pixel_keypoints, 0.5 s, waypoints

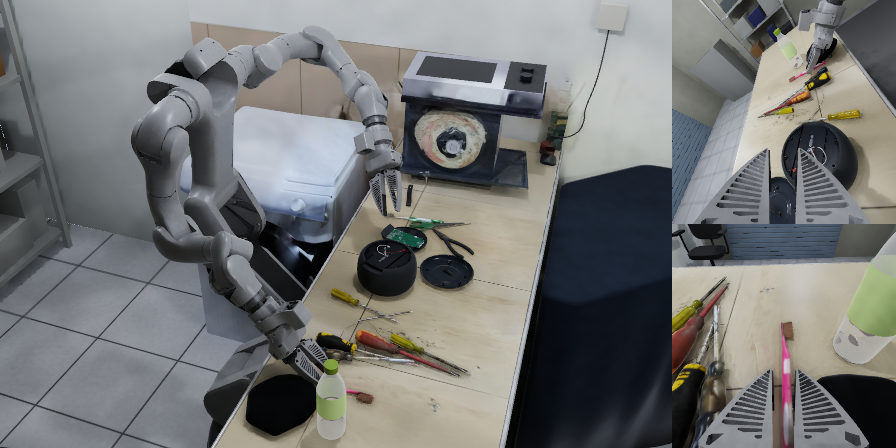R -20 362 1617, 65 75 15, -41 51 -76, 28. L 146 -42 1872, 14 93 -34, -77 32 55, 34. Camera 1230, 0 -83 -56

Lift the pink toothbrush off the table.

R458677500493728494489737507 L547417500545483501563471499
